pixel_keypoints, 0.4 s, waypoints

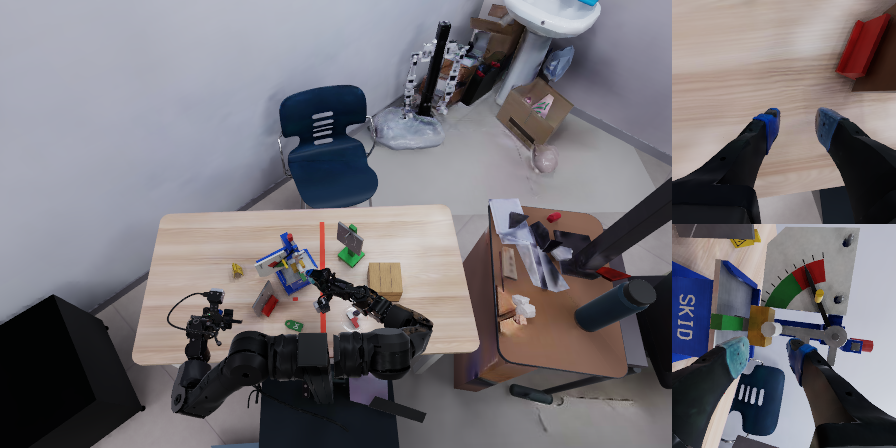R -91 170 1282, -85 -30 42, -19 -57 -80, 30. L -368 299 1295, 10 1 99, 99 8 -10, 28. Camera 1368, 0 -50 -87

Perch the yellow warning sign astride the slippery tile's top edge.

R504596500475582503471570497 L378609533394592533377597526
